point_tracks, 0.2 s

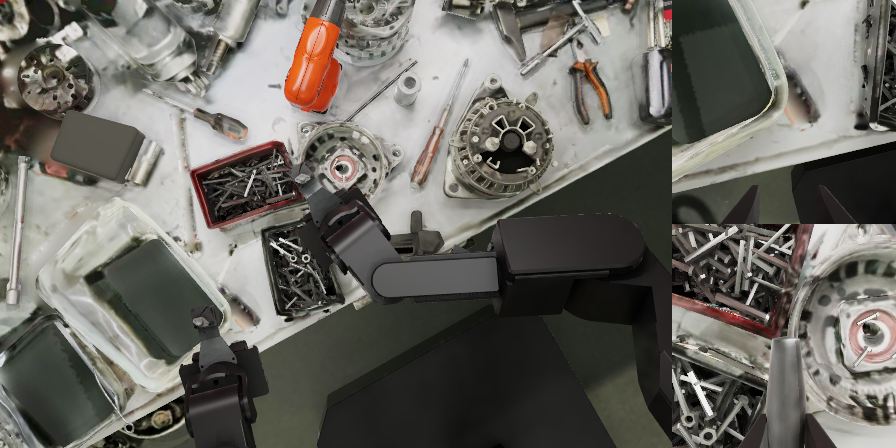R -18 -16 1090, -27 -24 93, 79 -61 7, 16. L -148 174 1042, -8 -27 96, 97 -25 2, 25. Camera 1212, 0 -7 -100
0: (347.0, 234.3, 0.979)
1: (313.4, 220.5, 1.089)
2: (333.4, 205.1, 1.092)
10: (222.8, 393.2, 0.927)
11: (243.8, 346.7, 1.042)
12: (212.1, 354.9, 1.042)

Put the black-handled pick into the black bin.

0: (329.9, 256.0, 0.981)
1: (301.4, 238.3, 1.092)
2: (312.7, 228.8, 1.093)
10: (222.8, 393.2, 0.927)
11: (244.1, 346.7, 1.043)
12: (211.7, 355.0, 1.042)
